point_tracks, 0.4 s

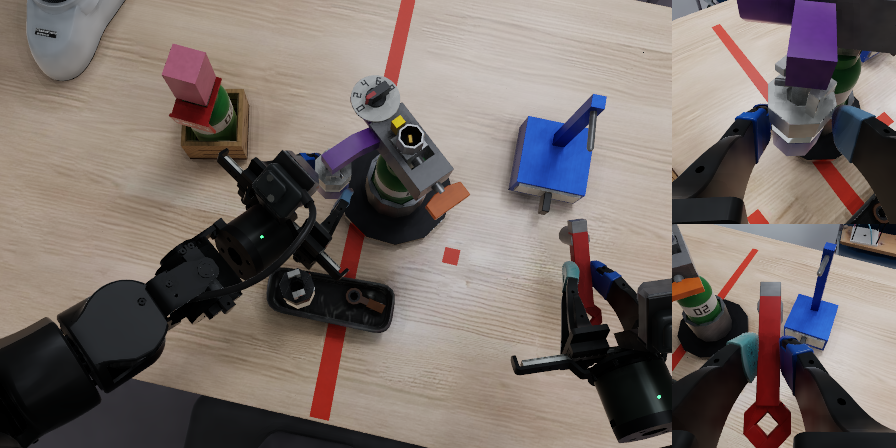R 218 43 613, -13 -76 63, 99 -14 3, 14. L -6 -48 707, 62 -52 59, 70 70 -13, 36. Camera 821, 0 -19 -98
0: (637.6, 397.4, 0.537)
1: (564.1, 274.9, 0.613)
2: (601.7, 269.5, 0.614)
10: (248.3, 238.6, 0.636)
11: (349.6, 195.4, 0.704)
12: (311.1, 157.8, 0.711)

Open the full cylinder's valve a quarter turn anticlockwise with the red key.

0: (637.5, 397.3, 0.538)
1: (571.9, 273.7, 0.613)
2: (594.0, 270.6, 0.614)
10: (290.2, 256.2, 0.634)
11: (342.5, 172.4, 0.708)
12: (324.3, 165.5, 0.709)
